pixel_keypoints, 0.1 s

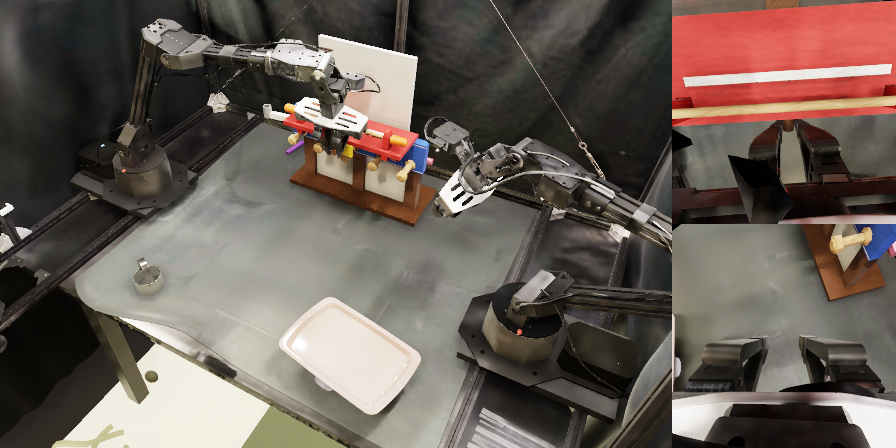R 196 -32 983, -39 32 86, 71 -49 50, 29. L -3 -155 1137, 12 55 82, 87 34 -36, 14. Camera 855, 0 -74 -68

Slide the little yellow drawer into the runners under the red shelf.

R645438500595485499613464501 L492332504503394506496389502
